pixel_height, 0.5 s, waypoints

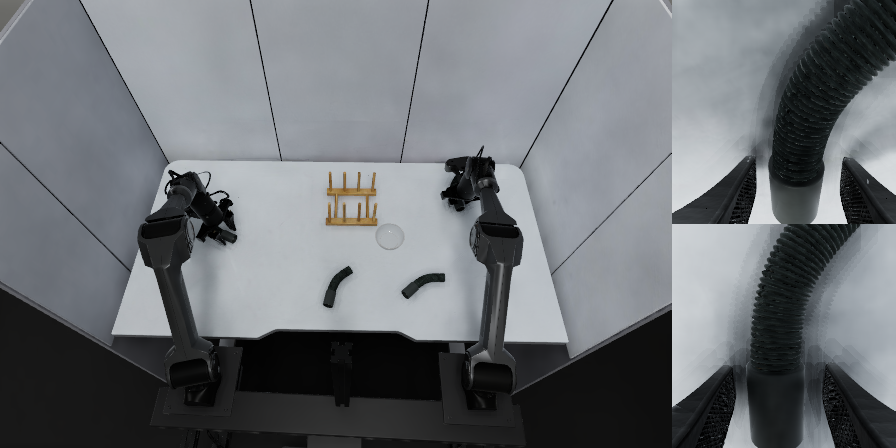R 357 1041 735, -4 98 19, 98 1 19, 47. L -342 1041 624, 25 96 -12, 45 -1 89, 47. Camera 1059, -2 85 53, 100 2 0

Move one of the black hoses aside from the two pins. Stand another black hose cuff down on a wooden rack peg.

R458201018500500499472 L226235018500501500471
